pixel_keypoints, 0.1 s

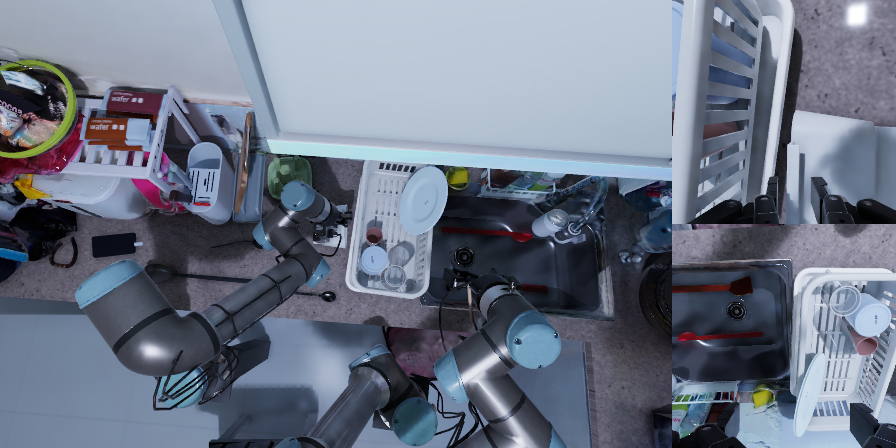R 308 104 857, 4 -24 97, -99 -13 1, 88. L 15 0 1201, 36 23 90, -93 7 36, 30. Camera 1472, 0 -24 -97

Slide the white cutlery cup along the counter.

L491485505499500503512498505
